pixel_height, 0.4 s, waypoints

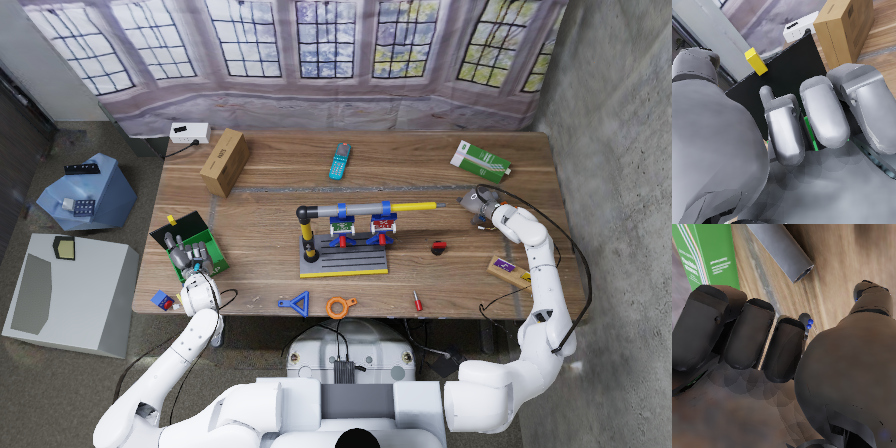R 432 1329 669, 28 94 17, 29 9 -95, 49, tips -58 -130 240, -56 -193 240, -21 -141 139, -5 -146 136, 10 -155 126. L -483 1138 503, -39 -20 90, 13 95 27, 49, tips -50 135 230, -51 195 230, -19 148 133, 3 148 132, 18 157 122. Camera 1387, -2 90 43, 100 2 0

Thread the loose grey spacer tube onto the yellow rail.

R474202063508490471499 L175237248500500500499i500500500
